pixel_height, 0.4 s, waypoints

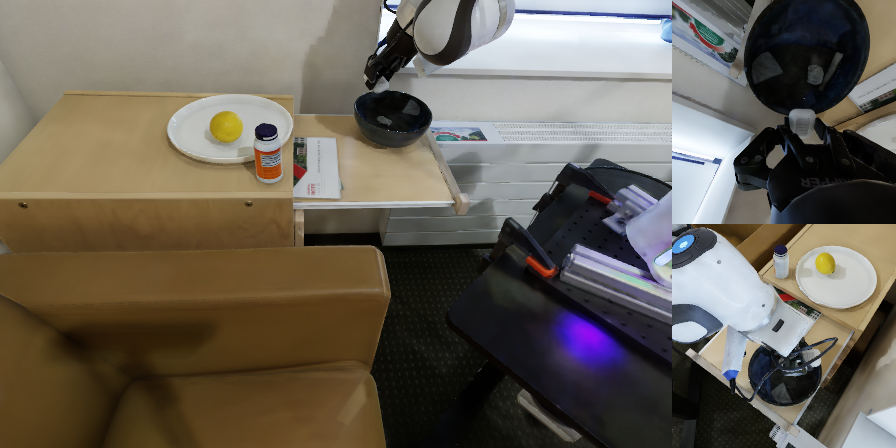R 122 378 838, -27 88 40, -76 6 -65, 44. Camera 501, 4 71 70, 100 -6 0

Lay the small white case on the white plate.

R385080129498499498460
